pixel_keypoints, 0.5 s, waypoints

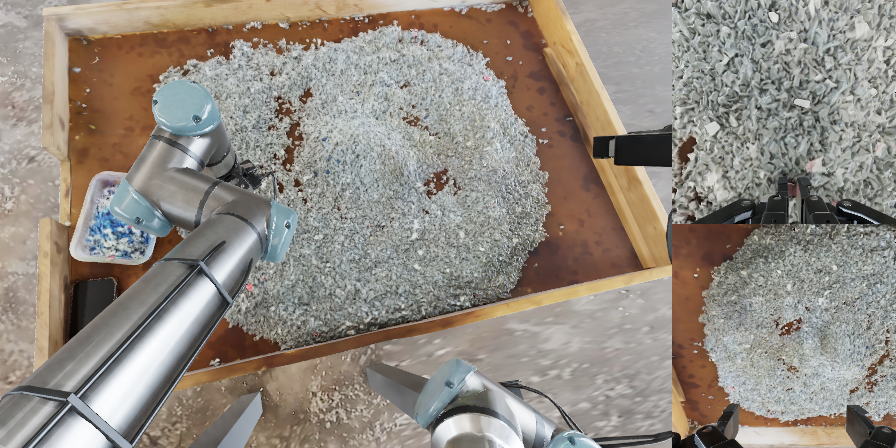R 323 -91 383, -18 -20 96, -98 17 -14, 88. L -217 -55 733, -9 30 95, -77 59 -26, 10. Camera 730, 9 -31 -95

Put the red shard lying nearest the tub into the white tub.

L368413419380459434389450431
